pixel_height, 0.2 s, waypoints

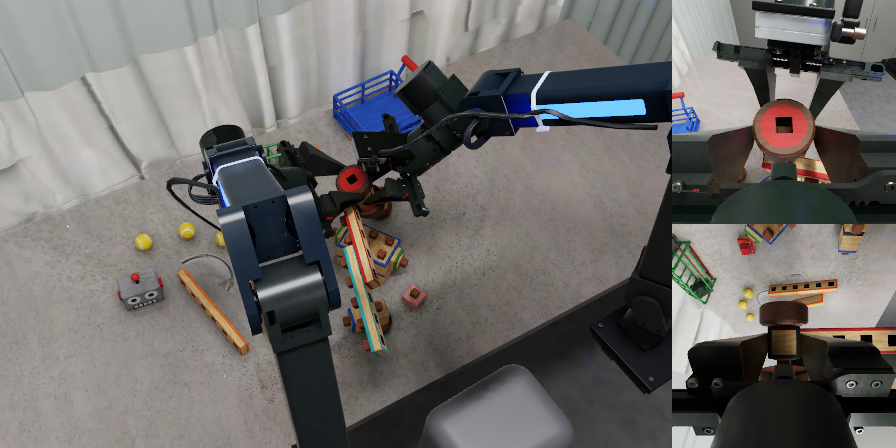R 44 780 630, -65 75 -6, 23 12 -97, 31. L 17 747 618, 84 38 39, 39 6 -92, 51. Camera 1037, 0 81 59, 100 1 0

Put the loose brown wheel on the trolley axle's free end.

R368192257500500500469 L351184288500501499459
